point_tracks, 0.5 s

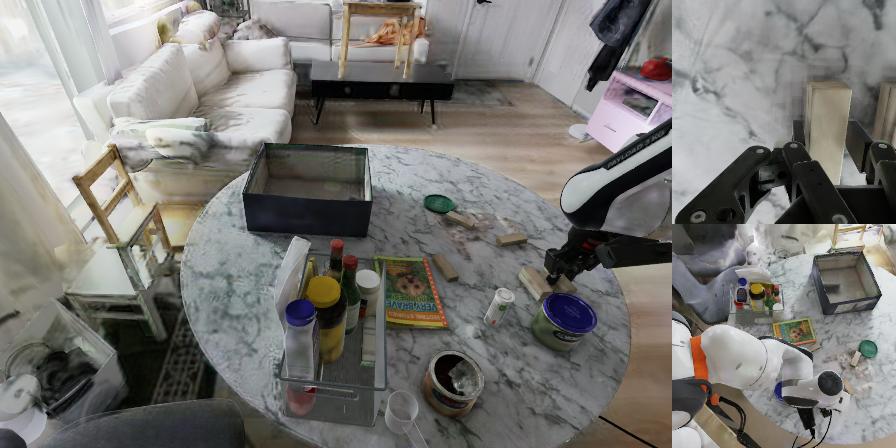R 501 122 796, -5 75 65, -98 7 -16, 37. Camera 597, 5 -78 -63
0: (587.8, 239.6, 0.717)
1: (571.4, 277.4, 0.800)
2: (548.8, 279.8, 0.791)

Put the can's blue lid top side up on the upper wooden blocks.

0: (602.7, 217.6, 0.679)
1: (584.6, 259.6, 0.763)
2: (559.5, 262.0, 0.753)
